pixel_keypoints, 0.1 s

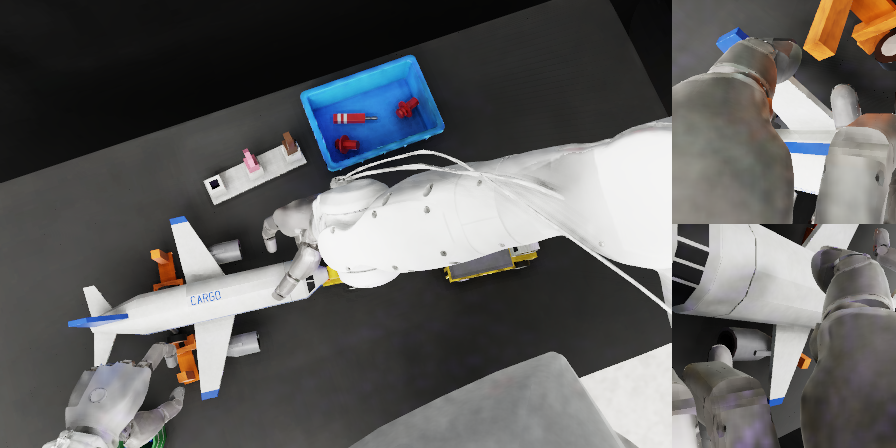R -72 64 881, -25 69 68, 16 72 -68, 71, tips -53 -59 199, -49 -141 198, -19 -80 96, 0 -82 92, 20 -87 81. L -228 216 897, 36 8 93, -29 -94 19, 28, tips -43 82 196, -41 117 196, -17 78 100, 1 80 93, 21 83 84. Camera 998, 0 -20 -98

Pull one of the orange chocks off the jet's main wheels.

R463480500442533502450612499t500500500i500500500l500500500 L282750500335702500344756499t500501500i500500500m500500500
